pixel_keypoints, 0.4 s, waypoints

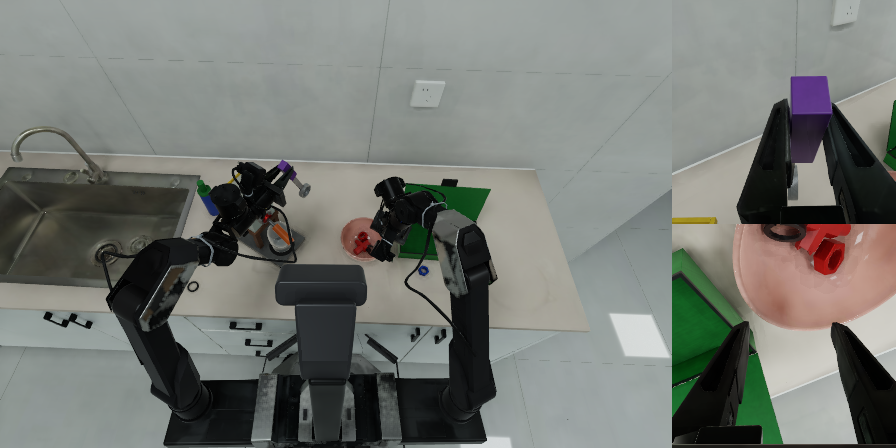R 138 23 1000, -14 24 96, -88 -47 -1, 46. L -121 -130 826, 56 -73 40, 83 48 -28, 18. Camera 981, 1 -52 -85

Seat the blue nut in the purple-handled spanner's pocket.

R597520508595562484576535511 L417472500453422503447417497
